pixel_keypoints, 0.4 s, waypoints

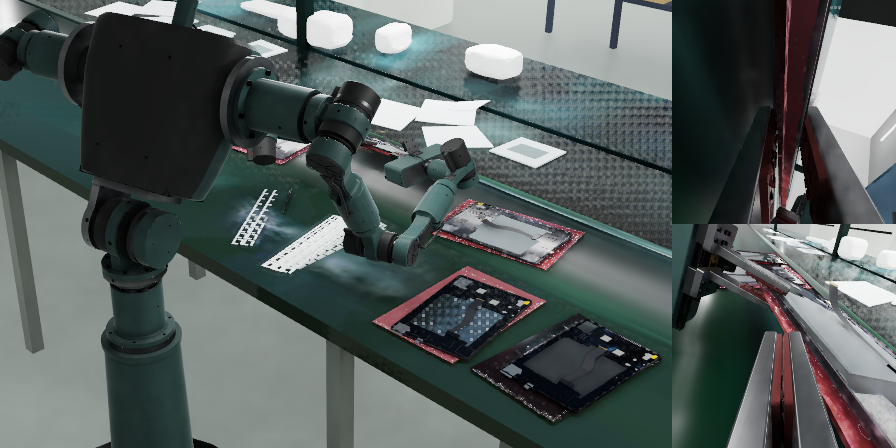R 141 -156 2539, -49 -22 85, 85 -36 39, 0. L 81 -185 2615, 88 14 45, 24 -96 -17, 9. Base. Head 0 62. Camera 1126, 0 -88 -47

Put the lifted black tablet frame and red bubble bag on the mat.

R587408490553398490565391492 L488363497534368497532381497 B500500500 E500501
